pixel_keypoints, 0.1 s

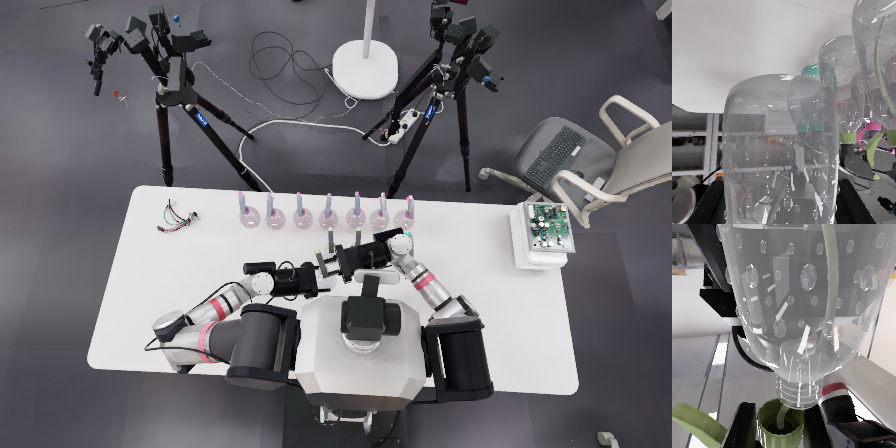R -36 139 1088, -96 25 -10, 27 91 -32, 28. L -39 187 1194, 84 1 55, -20 -93 32, 66. Camera 1386, 0 -32 -95

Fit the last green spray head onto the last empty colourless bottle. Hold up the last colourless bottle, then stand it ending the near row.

R525555503489565499489574507 L457586500487572495490591505
